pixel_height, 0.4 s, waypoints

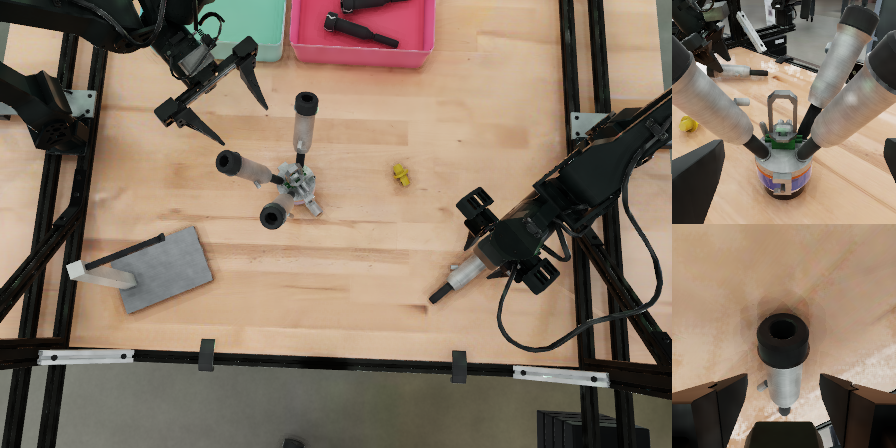R 242 845 109, -32 89 -33, 62 -8 -78, 51. L -140 738 305, 65 26 -72, -74 0 -67, 79. Camera 884, 0 98 20, 100 0 0

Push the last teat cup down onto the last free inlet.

R474266019500500500497 L241121146500500500501
